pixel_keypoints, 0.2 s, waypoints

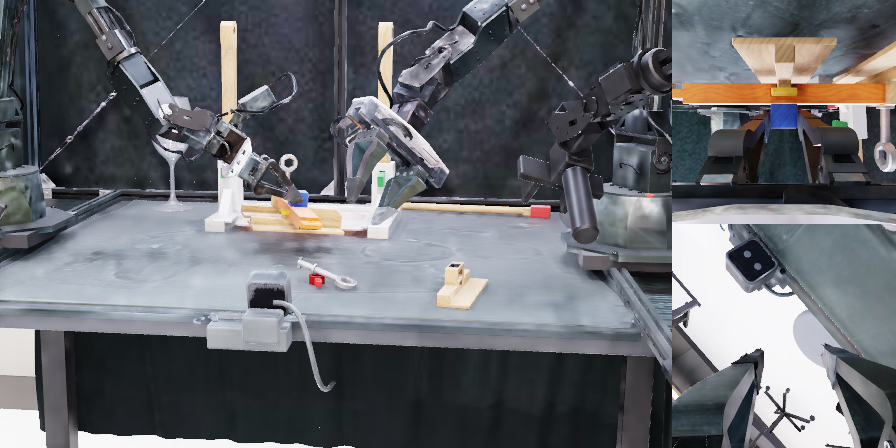R 35 -22 1182, -47 82 -33, 67 57 48, 37. L -63 -43 1461, 83 47 29, -22 -20 95, 24. Camera 321, 1 -98 -19

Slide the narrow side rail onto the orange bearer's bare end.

R571344508526452503560489511 L388398500456455492458459508
